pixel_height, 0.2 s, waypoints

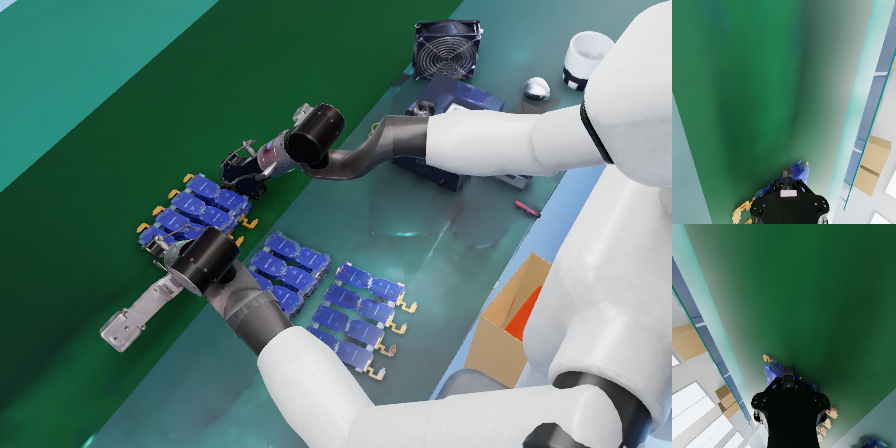R -194 1024 805, -63 75 21, 63 65 -43, 0. L -292 1023 648, -46 76 47, -67 -64 38, 0. Camera 1040, 0 82 58, 100 1 0

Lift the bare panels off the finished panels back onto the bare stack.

R223189024498497502500 L166252024503503499500
